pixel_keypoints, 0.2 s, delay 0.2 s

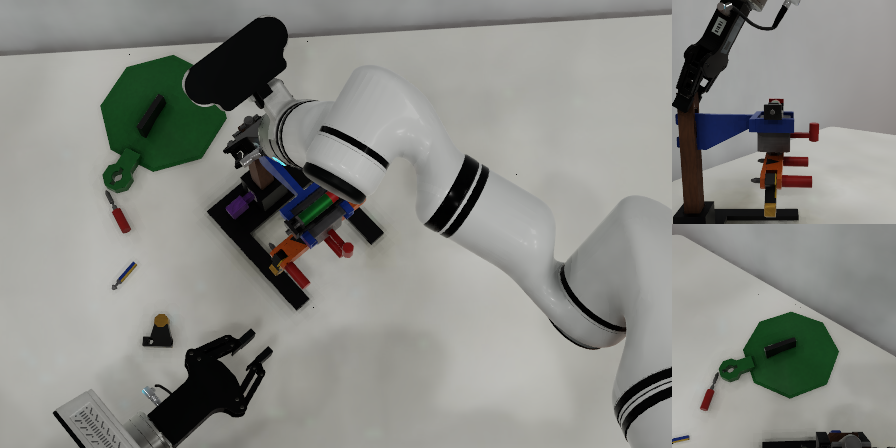R -91 -99 904, -32 -11 94, 76 -62 19, 20. L -92 139 929, 68 -59 43, 70 69 -18, 21. Camera 1038, 0 -29 -96

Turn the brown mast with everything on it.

R450364499422358504438346499 L336797500430703500407668499
